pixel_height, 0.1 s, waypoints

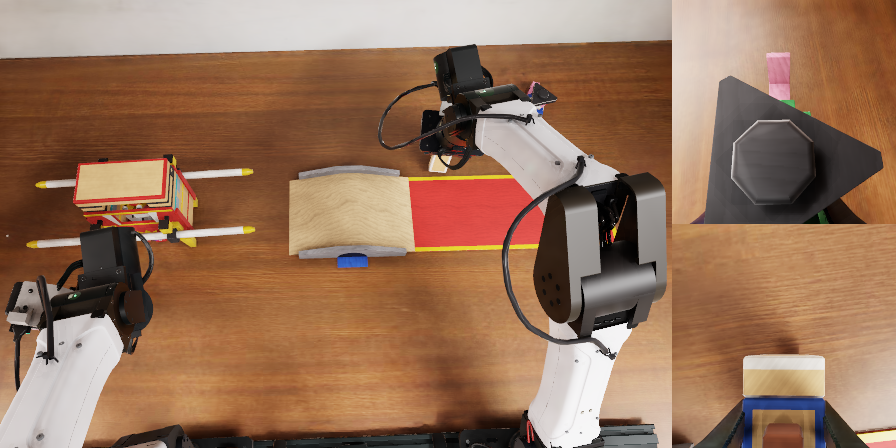R 191 729 443, 4 92 39, 100 0 -10, 31. L -375 694 117, -70 71 3, 6 1 100, 30. Camera 793, 0 93 36, 100 0 0

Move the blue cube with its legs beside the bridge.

R453181105500543503469 L074324099500500500470
